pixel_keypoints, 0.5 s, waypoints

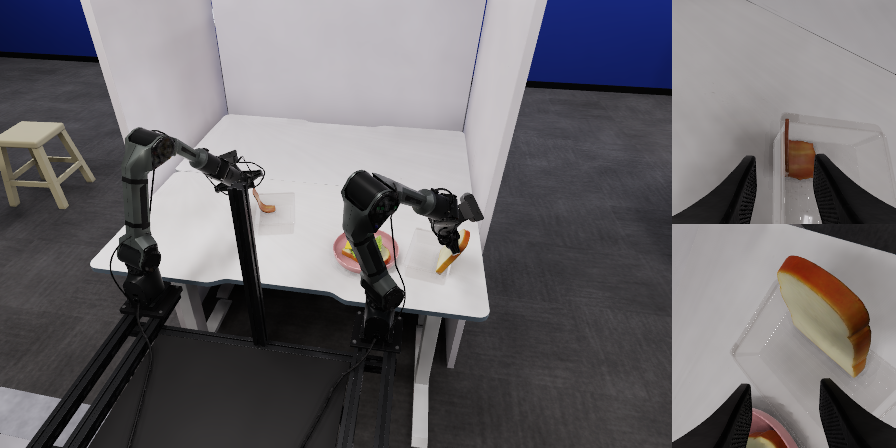R 297 19 1228, 21 23 95, 34 90 -29, 40. L -301 -128 1501, 19 15 97, 94 -32 -13, 34. Camera 912, 0 -81 -59

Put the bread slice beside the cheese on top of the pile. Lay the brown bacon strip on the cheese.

R652485503622499496642521504 L397430500420439500404449500
